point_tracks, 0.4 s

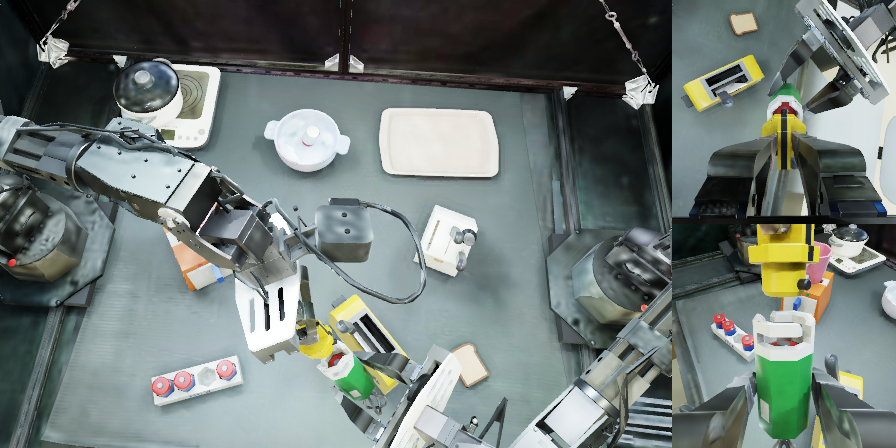R 16 180 642, -70 -23 67, 57 -75 33, 38. L -28 113 573, 42 61 67, 13 69 -71, 10. Camera 877, 2 -41 -91
0: (432.3, 423.1, 0.561)
1: (335.7, 395.6, 0.632)
2: (362.9, 354.5, 0.651)
10: (249.2, 268.0, 0.492)
11: (310.7, 342.2, 0.562)
12: (308.0, 319.0, 0.583)

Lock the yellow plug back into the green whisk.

0: (432.1, 423.2, 0.561)
1: (344.7, 382.0, 0.638)
2: (354.1, 367.8, 0.645)
10: (252.2, 268.6, 0.496)
11: (312.9, 339.4, 0.568)
12: (311.3, 323.8, 0.582)
